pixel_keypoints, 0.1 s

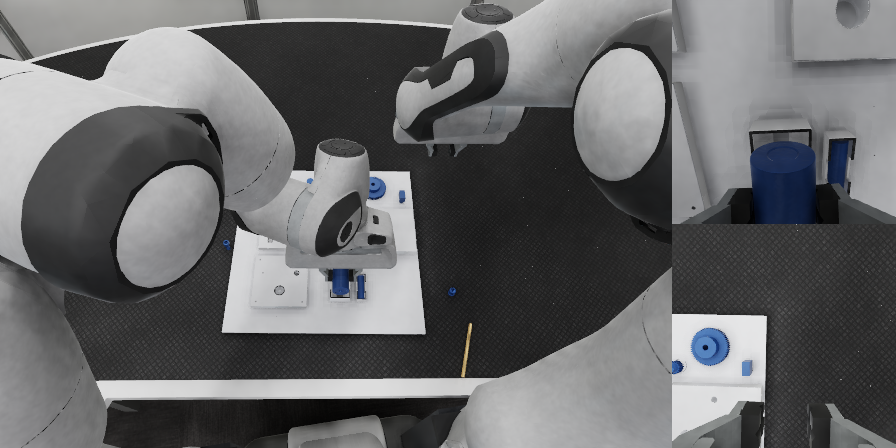R 206 -142 829, 0 52 86, 100 1 0, 25. L 9 98 820, 0 74 67, 100 0 0, 31. Camera 809, 0 -51 -86

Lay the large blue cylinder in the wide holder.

R621320500594390500620390500 L504509499514578498493578498
